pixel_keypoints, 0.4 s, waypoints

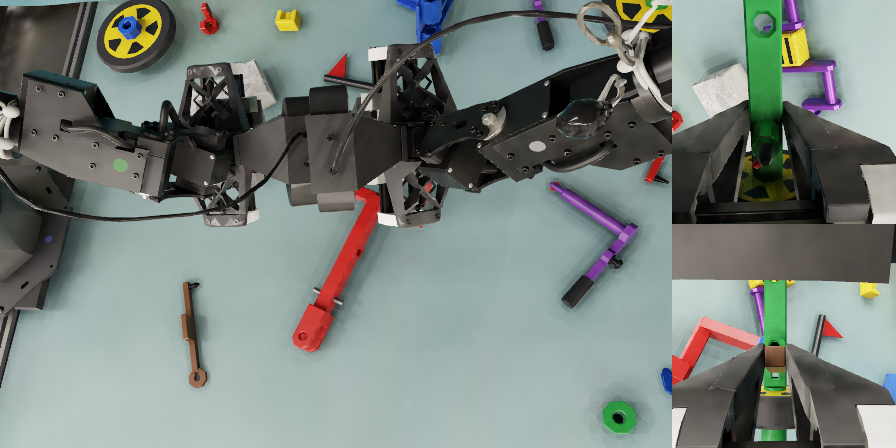R 22 -85 641, -48 -14 86, -7 -98 -20, 10. L -86 -91 712, 27 -23 94, 7 97 22, 15. Camera 707, -27 -36 -89

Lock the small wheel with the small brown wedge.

R601374504526384503525351506 L368394500421385498418357502
